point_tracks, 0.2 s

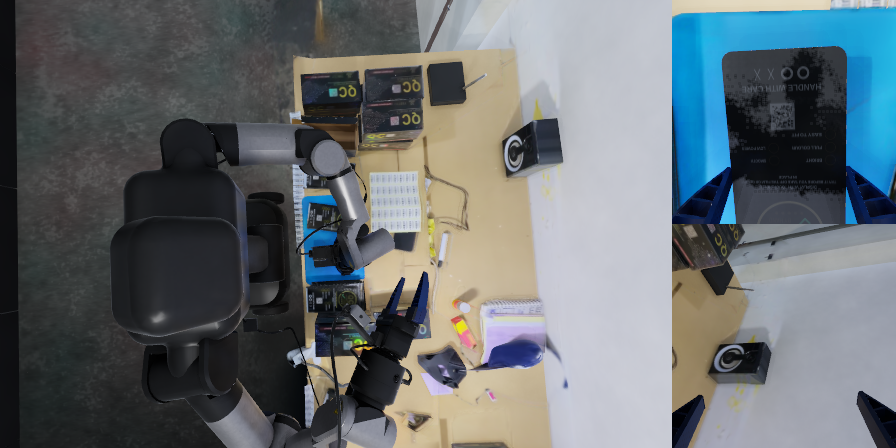R 162 121 707, 39 -86 34, 24 -26 -93, 96. L 6 103 1122, -28 13 95, -8 -99 11, 70. Camera 1174, 0 -7 -100
0: (394.4, 337.3, 0.666)
1: (401.7, 284.3, 0.761)
2: (427.1, 278.8, 0.653)
10: (349.4, 253.1, 1.008)
11: (336.8, 241.4, 1.127)
12: (339.0, 268.5, 1.117)

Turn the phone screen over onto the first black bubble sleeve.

0: (392.4, 330.6, 0.663)
1: (400.1, 278.0, 0.757)
2: (417.1, 268.3, 0.648)
10: (353.7, 242.4, 0.980)
11: (335.4, 241.2, 1.094)
12: (342.7, 264.5, 1.076)
